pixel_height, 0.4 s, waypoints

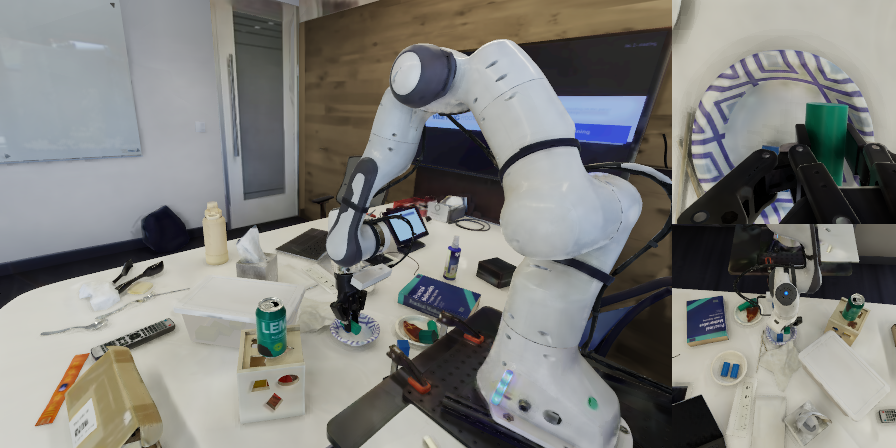R 70 591 793, 13 98 -17, -69 -3 -72, 29. Camera 650, 1 34 94, 100 -4 0

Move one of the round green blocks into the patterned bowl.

R351330039500506496471
